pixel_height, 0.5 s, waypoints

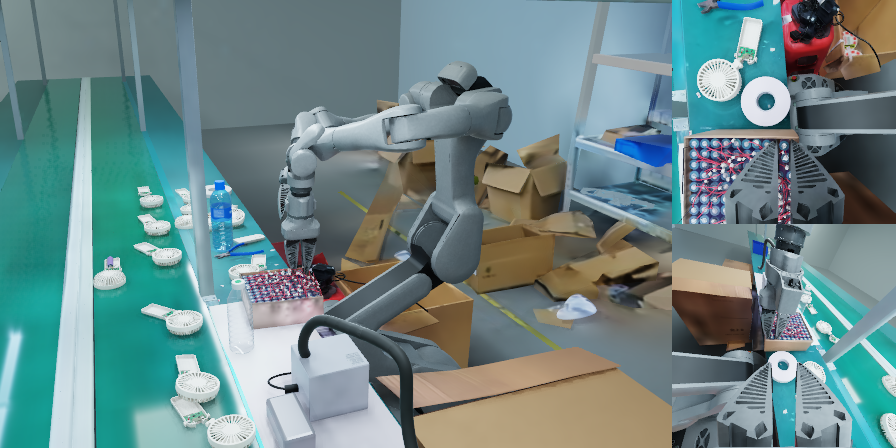R -136 638 1816, -10 66 -74, -97 -25 -9, 43. L -103 745 1652, -4 99 10, 96 1 26, 19. Camera 815, 0 34 94, 100 0 0

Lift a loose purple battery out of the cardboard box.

R290216177500500500502 L300267082500500500481
